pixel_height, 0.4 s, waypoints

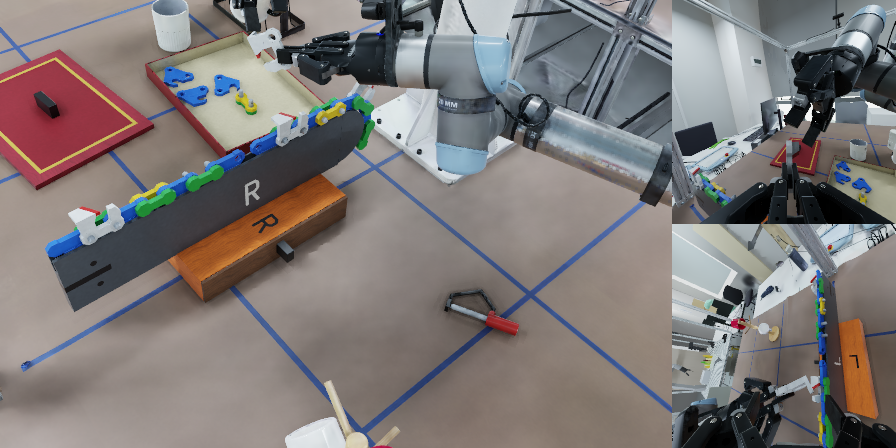R -69 533 865, 21 65 -73, -48 72 50, 86. L -36 564 831, -94 20 29, 31 11 94, 9. Camera 904, 5 75 66, 100 -7 0

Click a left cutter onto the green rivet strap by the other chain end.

R263022372525509457500 L285054341455511514491
